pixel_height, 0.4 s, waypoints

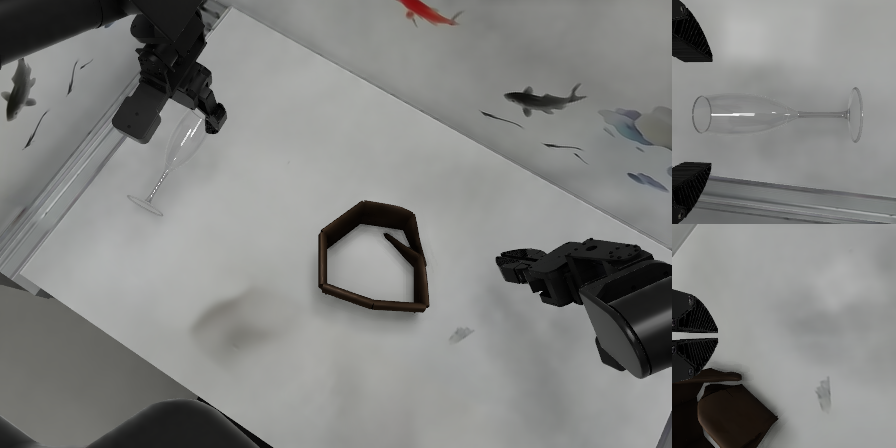R 272 825 169, -31 90 30, -84 -11 -52, 4. L -260 828 432, -19 98 6, -88 -20 43, 88. Camera 963, 0 96 27, 100 0 0

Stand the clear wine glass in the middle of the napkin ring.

R506262138500500500499 L188139025500499501501
